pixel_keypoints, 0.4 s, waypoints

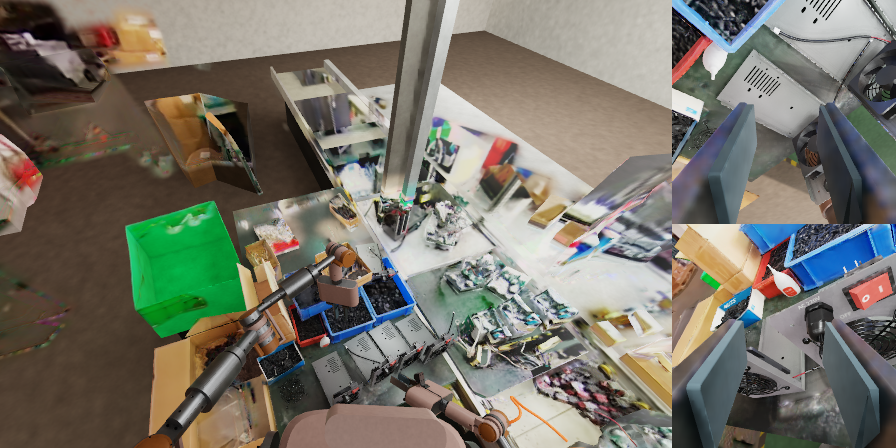R 204 512 1059, -70 -14 70, 70 11 71, 35. L 19 338 1181, 10 88 47, 92 10 -38, 29. Camera 1315, 0 -70 -71

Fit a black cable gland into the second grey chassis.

R594759500558734504565729497 L484578536489612552482605552
